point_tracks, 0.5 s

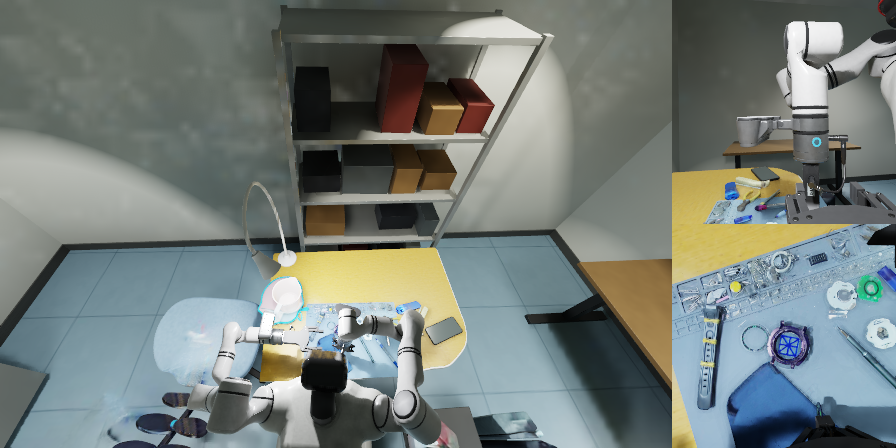R 29 520 1069, -3 64 77, 96 22 -15, 0. L -62 436 974, 100 7 -2, -6 77 -64, 54. Camera 1199, 3 -64 -77
0: (344.5, 341.2, 0.977)
1: (340.6, 349.0, 1.071)
2: (345.4, 350.4, 1.068)
10: (287.7, 337.4, 0.976)
11: (318.4, 350.3, 0.950)
12: (320.4, 329.7, 0.998)

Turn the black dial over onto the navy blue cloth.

0: (344.9, 339.3, 0.960)
1: (341.0, 347.3, 1.054)
2: (345.8, 348.7, 1.051)
10: (287.7, 337.4, 0.976)
11: (318.4, 350.2, 0.951)
12: (320.4, 329.8, 0.997)
